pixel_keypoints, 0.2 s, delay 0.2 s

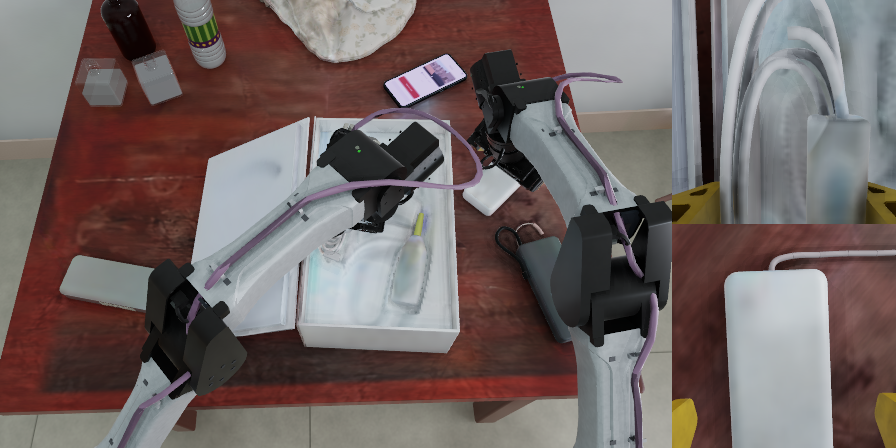R 295 -108 903, 35 15 92, 69 63 -36, 80. L -1 -28 803, -25 1 97, 95 17 24, 53. Camera 846, -4 -45 -89

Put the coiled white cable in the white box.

R664397555645398548693450549 L525475528521494522479481524
